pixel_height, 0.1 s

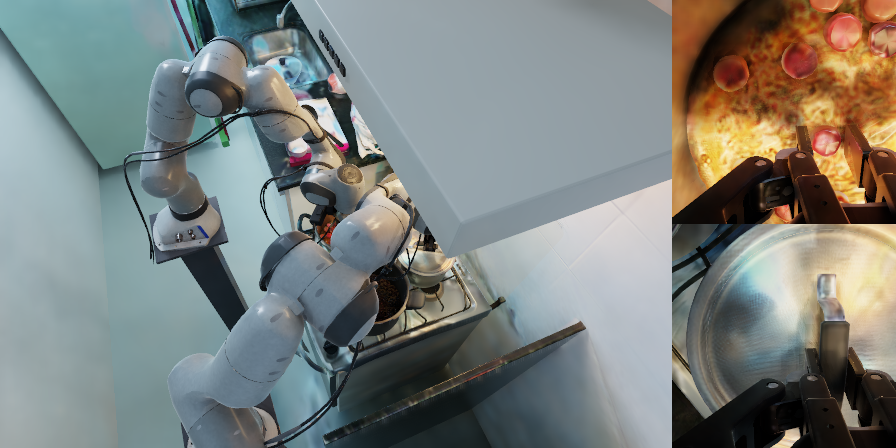R 259 1063 631, 0 100 0, 18 0 98, 17. L 22 1178 718, -1 100 0, 33 0 94, 26. Camera 1223, -1 83 56, 100 1 0

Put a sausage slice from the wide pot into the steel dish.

R427245159500500500483 L347241043500500500499
